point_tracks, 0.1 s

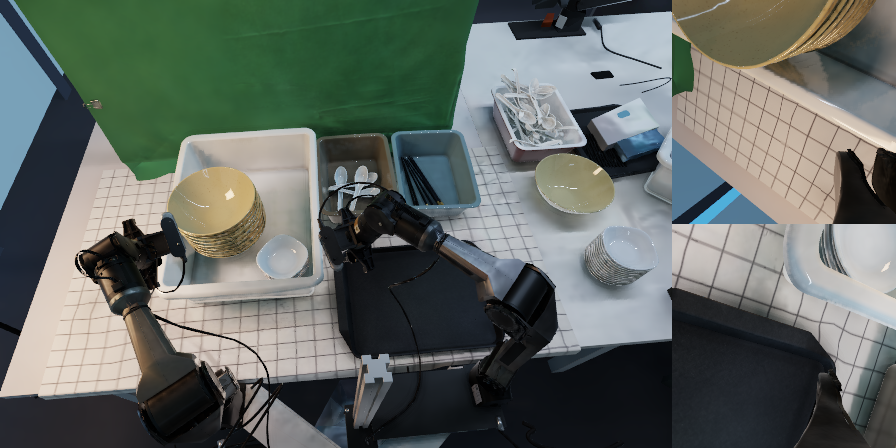R 21 60 890, -31 38 87, -38 -89 25, 39. L -393 62 840, -14 5 99, 35 94 0, 16. Camera 990, -2 -54 -84
0: (364.6, 231.4, 0.785)
1: (350.3, 262.4, 0.882)
2: (340.1, 238.8, 0.897)
10: (132.6, 254.4, 0.722)
11: (156.2, 260.7, 0.840)
12: (150.3, 245.1, 0.840)

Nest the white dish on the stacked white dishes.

done
